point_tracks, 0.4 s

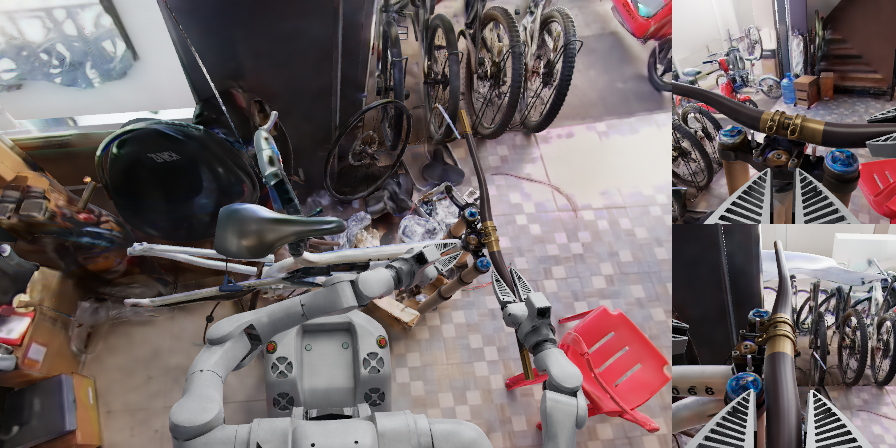R 466 140 1294, -12 -64 76, 99 -11 6, 44. L 332 73 1303, 79 -25 56, 47 84 -28, 17. Camera 2434, 1 -42 -91
0: (522.0, 307.9, 1.203)
1: (492.7, 275.7, 1.292)
2: (514.9, 273.0, 1.296)
10: (425.3, 263.0, 1.236)
11: (458.3, 255.9, 1.297)
12: (451.1, 244.4, 1.308)

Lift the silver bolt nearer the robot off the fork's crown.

0: (522.9, 308.2, 1.199)
1: (493.1, 275.9, 1.288)
2: (516.2, 273.1, 1.292)
10: (425.4, 263.0, 1.235)
11: (458.3, 255.8, 1.297)
12: (451.2, 244.5, 1.308)
